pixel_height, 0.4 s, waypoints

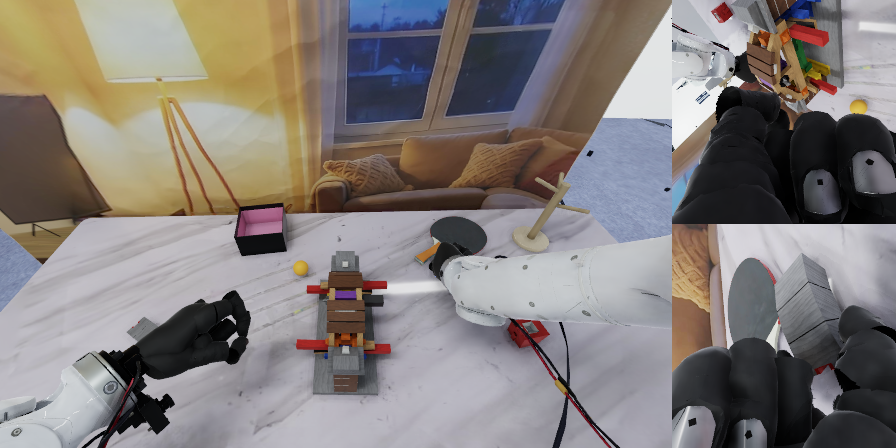R 300 578 446, 74 61 30, 37 1 -93, 54, tips -69 -99 192, -58 -167 207, -50 -116 104, -25 -109 113, -14 -106 107. L -135 407 196, 93 35 12, -19 17 97, 0, tips -9 133 200, -4 126 193, -23 116 122, -2 109 119, 11 106 112. Camera 619, -1 69 72, 100 2 0

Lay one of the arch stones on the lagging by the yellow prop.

R463266035500500500503t501499500i500500500m500500500l500500500 L248332213t499500500i500500500l500500500
